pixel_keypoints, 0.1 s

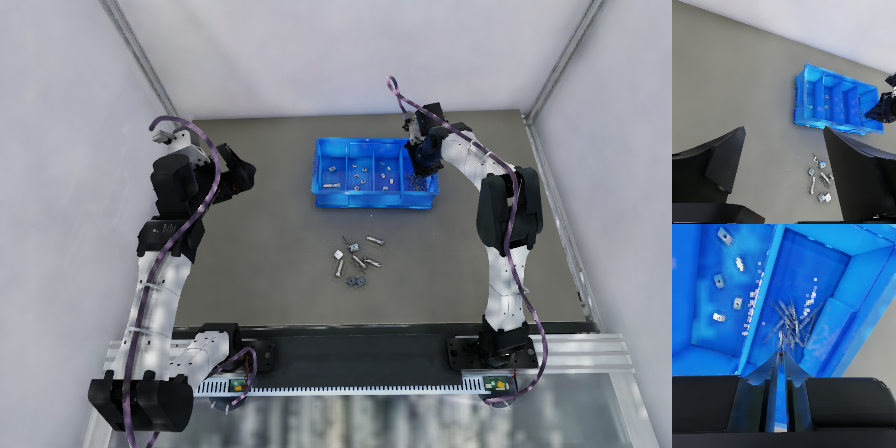R 231 -138 1065, -11 7 99, 95 -28 13, 5. L -223 -110 809, 15 -64 76, 90 -23 -37, 84. Camera 952, -4 -47 -88

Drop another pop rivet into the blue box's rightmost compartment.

R597411496580425497585423496 L375474500418413499377435501
